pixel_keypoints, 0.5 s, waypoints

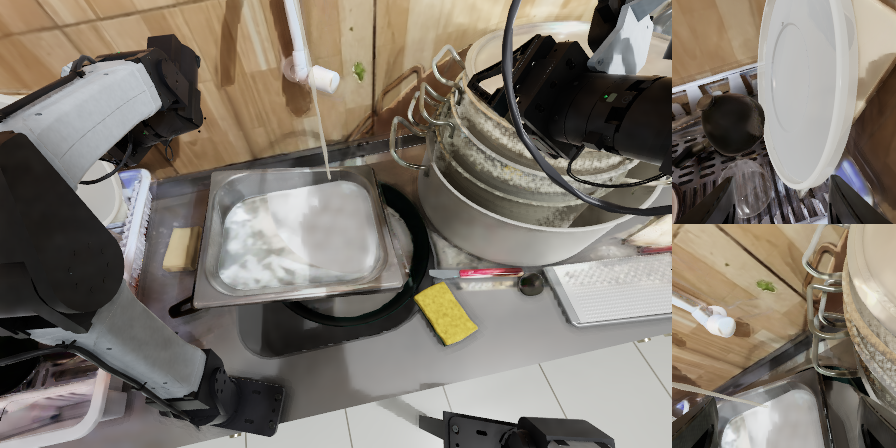R 186 -145 341, -32 -46 83, 82 30 49, 69. L -387 -133 489, -92 16 35, 11 -77 63, 46. Camera 716, -9 -51 -86

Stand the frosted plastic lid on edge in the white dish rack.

R774339505636279499682341506 L315349491273358491248398484
